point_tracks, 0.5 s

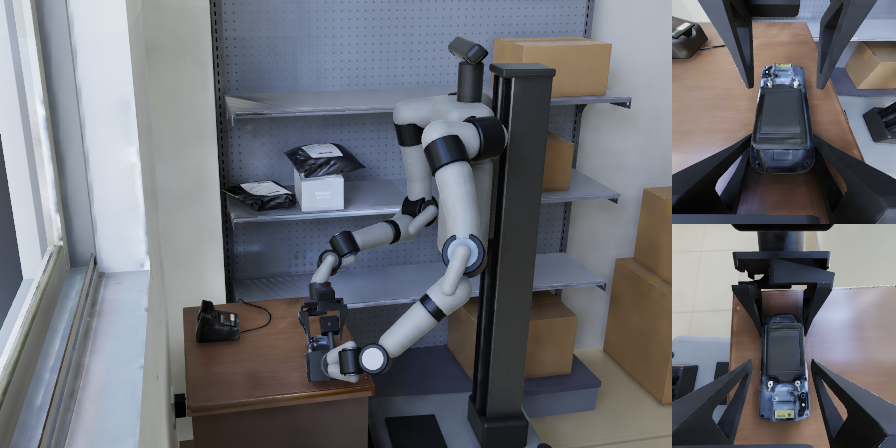R -27 277 1810, 10 95 -30, -99 6 -14, 71. L -19 336 1770, -14 22 97, 99 -6 16, 67. Camera 935, 0 -94 -34
0: (320.3, 289.9, 1.847)
1: (343.3, 336.7, 1.817)
2: (306.3, 339.6, 1.804)
10: (334.8, 364.0, 1.654)
11: (345.9, 364.2, 1.777)
12: (309.5, 367.6, 1.763)

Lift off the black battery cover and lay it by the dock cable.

0: (317.7, 297.7, 1.861)
1: (341.6, 342.9, 1.818)
2: (304.0, 346.0, 1.805)
10: (335.1, 364.0, 1.655)
11: (338.2, 364.9, 1.775)
12: (319.0, 366.9, 1.768)
